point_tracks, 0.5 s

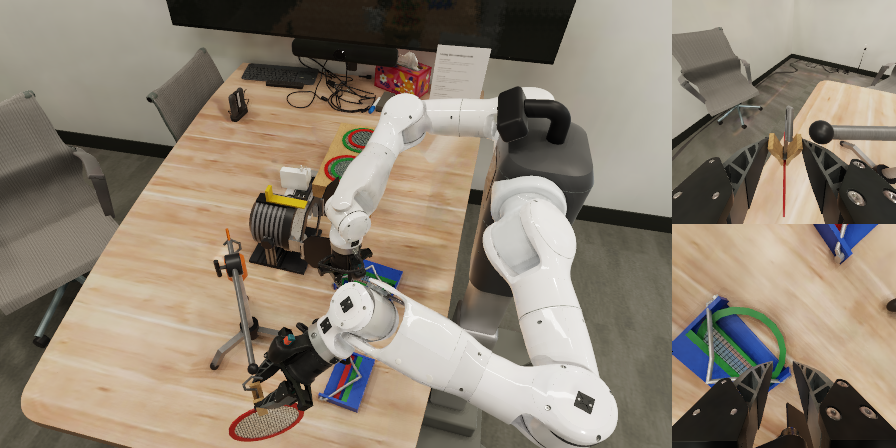R 23 154 1215, 0 70 71, -90 32 -31, 27. L -135 299 797, -74 61 28, -30 -68 67, 36. Camera 1042, 0 -70 -71
0: (345.0, 251.7, 1.130)
1: (352.3, 278.0, 1.222)
2: (336.8, 284.2, 1.208)
10: (308.8, 357.7, 0.763)
11: (256.7, 378.9, 0.816)
12: (262.6, 408.5, 0.778)

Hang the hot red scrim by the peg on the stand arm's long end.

0: (345.0, 251.8, 1.130)
1: (352.5, 278.0, 1.222)
2: (336.6, 284.4, 1.208)
10: (304.9, 339.1, 0.789)
11: (254.8, 360.7, 0.842)
12: (260.0, 388.0, 0.805)
